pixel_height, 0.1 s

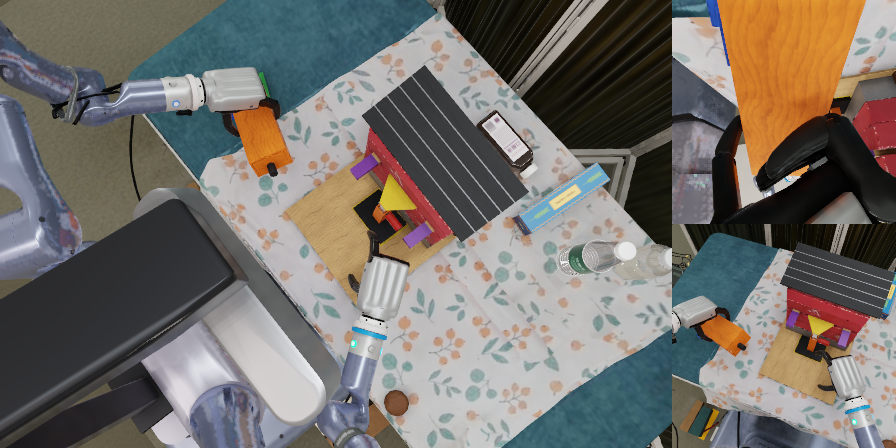R 52 996 95, -51 60 61, 35 -51 79, 93, tips -34 39 129, -36 147 138, -33 84 80, -50 84 71, -68 90 65. L -159 969 357, 36 70 -62, 90 -8 44, 76, tips 48 46 130, 50 138 139, 39 83 80, 54 85 69, 70 91 59. Camera 1108, 0 99 16, 100 0 0

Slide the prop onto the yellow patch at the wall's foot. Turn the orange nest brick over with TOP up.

R363257119502503514506t500500500i500500500r500500500 L266131145488496494454t500500500i500499500
